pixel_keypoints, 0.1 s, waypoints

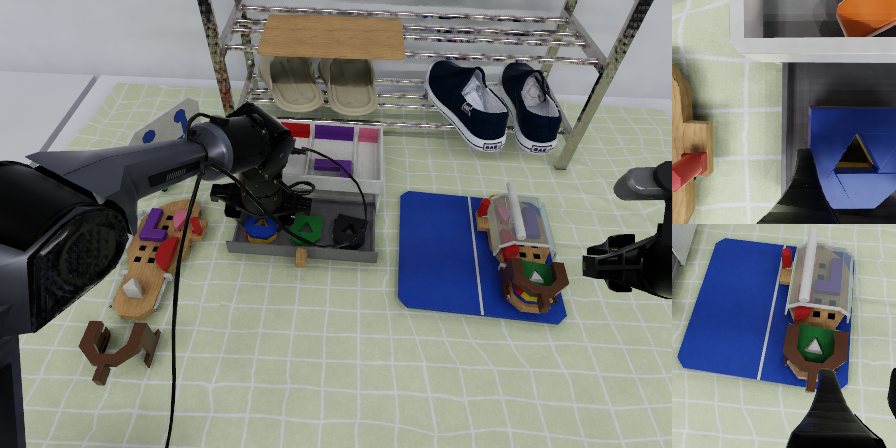R 300 34 470, -4 -2 100, 100 -2 4, 31. L -120 -6 698, -15 43 89, 98 15 9, 51. Camera 579, 2 -64 -77

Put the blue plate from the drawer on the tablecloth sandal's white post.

R868568499751547499800545500 L407404432420473440400469445
